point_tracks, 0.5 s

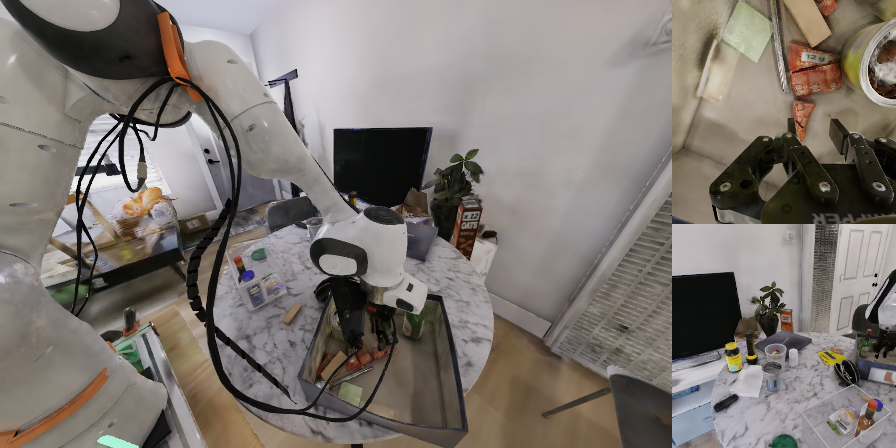R 107 287 499, 7 89 46, -20 -44 88, 42. Camera 567, -8 -88 -47
0: (379.9, 304.4, 0.444)
1: (383.4, 350.0, 0.472)
2: (373.8, 326.6, 0.526)

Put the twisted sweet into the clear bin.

0: (381.8, 304.7, 0.438)
1: (385.3, 350.5, 0.467)
2: (375.6, 326.7, 0.521)
